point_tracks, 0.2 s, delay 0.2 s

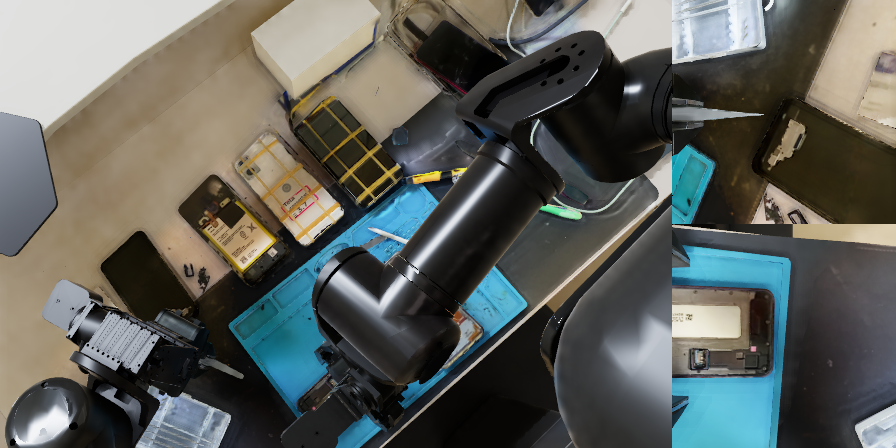R 22 213 899, -15 31 94, -67 -73 14, 91. L -171 170 864, 19 26 95, 43 -89 16, 9. Camera 935, 0 -18 -98
0: (370.9, 375.7, 0.787)
1: (381.5, 417.8, 0.892)
2: (324.5, 353.6, 0.907)
10: (160.1, 349.9, 0.751)
11: (206.3, 347.4, 0.867)
12: (195.7, 368.6, 0.862)

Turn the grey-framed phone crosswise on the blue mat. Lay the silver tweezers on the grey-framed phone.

0: (382.4, 368.2, 0.752)
1: (392.2, 413.1, 0.857)
2: (332.3, 345.9, 0.872)
10: (175.1, 353.2, 0.751)
11: (217.7, 352.3, 0.866)
12: (211.4, 367.3, 0.863)
